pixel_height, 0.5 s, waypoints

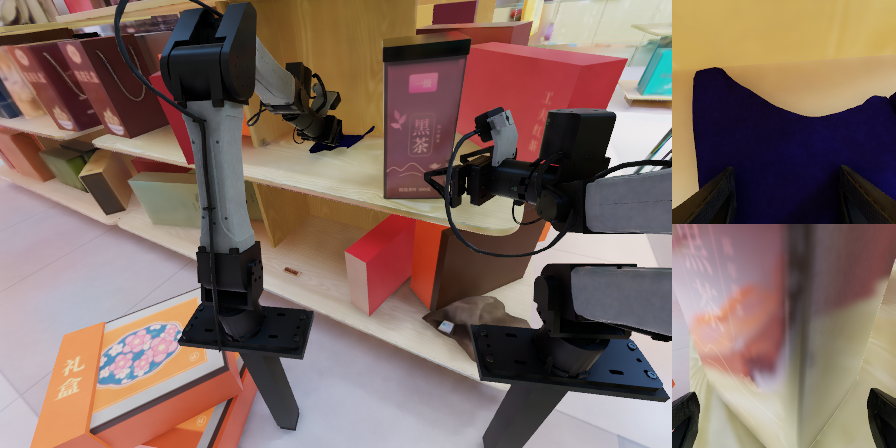R 182 253 485, -58 16 80, 81 1 59, 98. L -41 296 809, 39 62 68, 85 4 -52, 60. Camera 319, -6 59 80, 100 9 0

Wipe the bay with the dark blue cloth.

R450168066500500500500 L322155006493500500501
